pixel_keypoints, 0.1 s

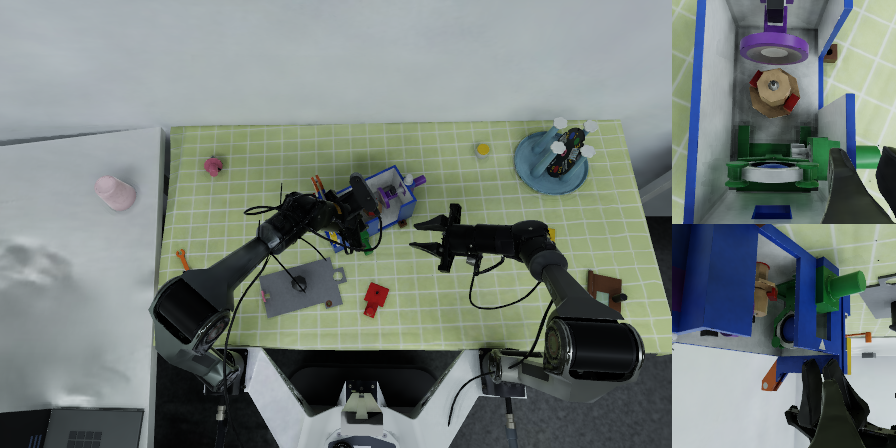R 176 27 883, -80 -3 60, -24 93 -28, 33. L 54 -2 920, 49 10 86, 45 82 -35, 21. Camera 999, -6 -33 -94

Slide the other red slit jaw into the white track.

R638523500584500501580539499 L501486500532503502524484498
